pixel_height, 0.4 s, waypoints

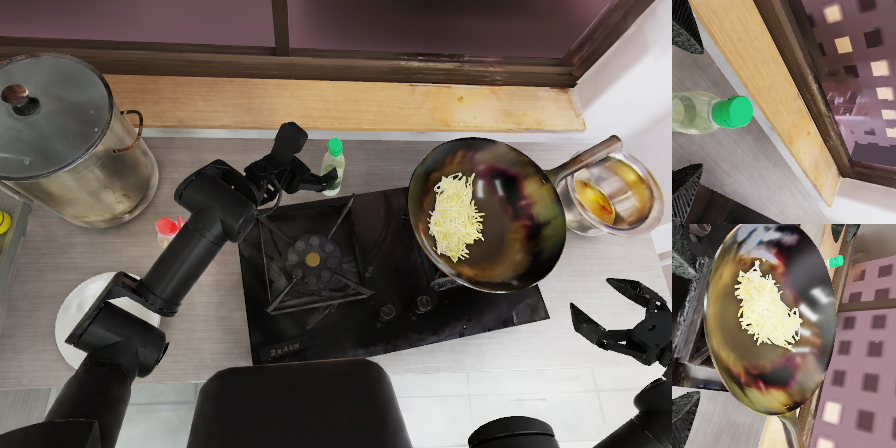R 540 731 145, -40 56 73, 87 -1 49, 95. L 35 832 473, 56 55 62, 74 0 -67, 94. Camera 1076, 7 94 34, 100 -8 0

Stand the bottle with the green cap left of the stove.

L335151217500500500499
